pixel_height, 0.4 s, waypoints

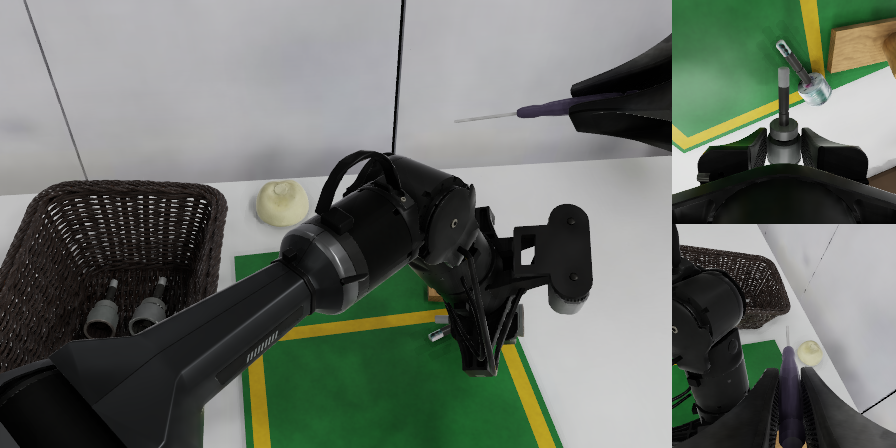R 162 251 357, -81 44 40, 26 -34 91, 10. L 152 502 381, 44 87 22, 11 -30 95, 30. Camera 583, 0 71 71, 100 0 0

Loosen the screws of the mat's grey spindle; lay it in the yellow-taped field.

R594104333500500500490 L483362032490503508470
